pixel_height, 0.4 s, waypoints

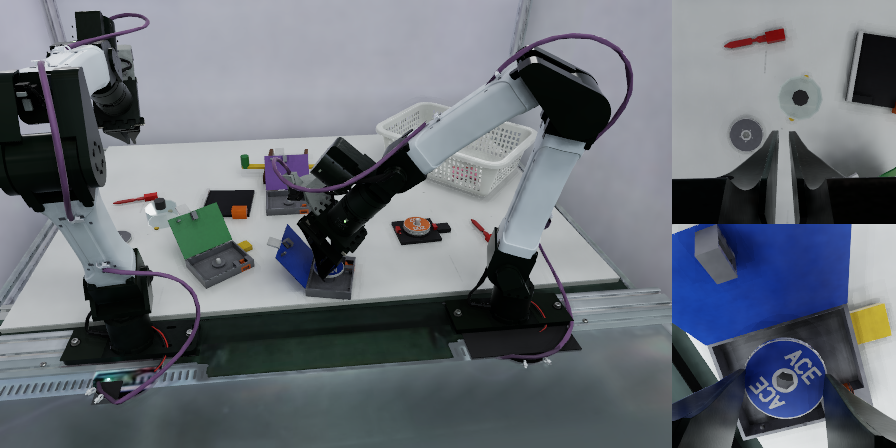R -13 563 707, -54 80 26, 45 1 89, 55. L -393 389 874, -16 64 75, 98 0 21, 12. Camera 607, 0 56 83, 100 0 0

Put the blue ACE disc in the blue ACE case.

R326263038501498502460 L130135218500500500500
